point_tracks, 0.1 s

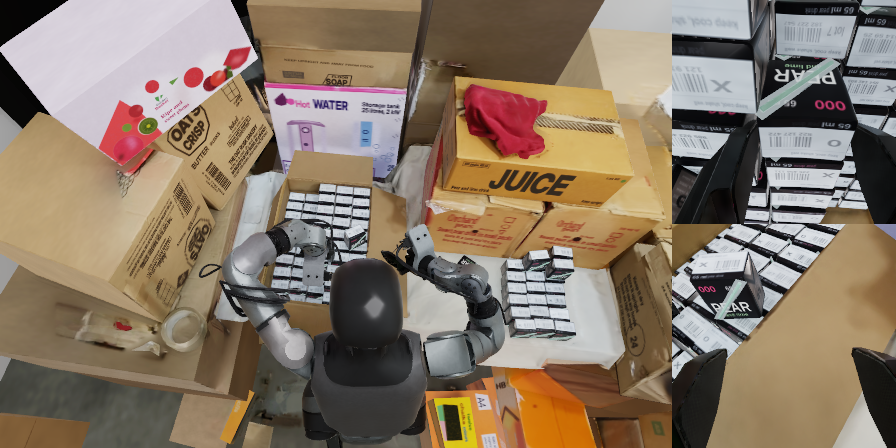R 149 58 996, -53 -32 79, 84 -36 41, 68. L -44 88 1059, 3 33 94, -100 -8 6, 49. Camera 1077, -2 -47 -88
0: (430.9, 267.6, 0.902)
1: (382.2, 254.6, 0.978)
2: (410.0, 241.0, 1.014)
10: (315.5, 244.8, 0.946)
11: (306.0, 256.6, 1.061)
12: (332.3, 258.7, 1.057)

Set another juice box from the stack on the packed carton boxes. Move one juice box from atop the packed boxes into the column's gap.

0: (469.8, 271.4, 0.896)
1: (415.6, 254.9, 0.955)
2: (439.5, 244.8, 1.006)
10: (315.3, 241.2, 0.930)
11: (305.8, 253.7, 1.045)
12: (332.5, 255.9, 1.040)
